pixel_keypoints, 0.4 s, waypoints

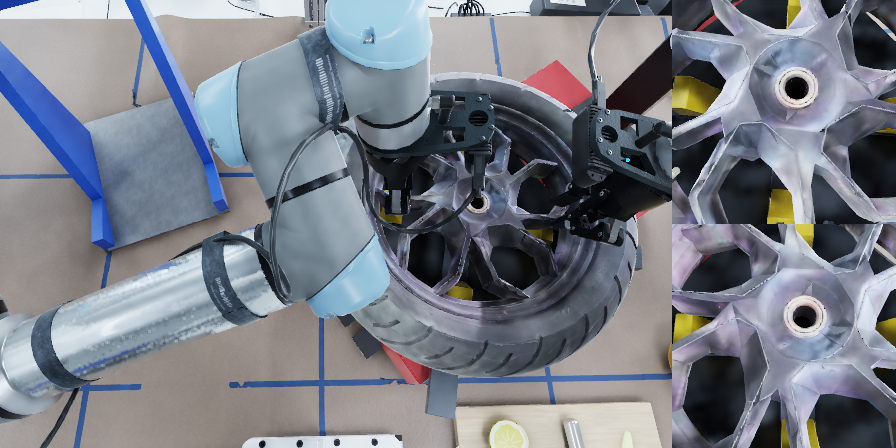R 307 -16 590, -21 28 94, 21 -92 33, 30. L 91 -46 600, 19 35 92, -9 94 -34, 29. Camera 794, 1 -33 -94

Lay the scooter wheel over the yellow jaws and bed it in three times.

R784444539713512533715468530 L561396536566479531566436528
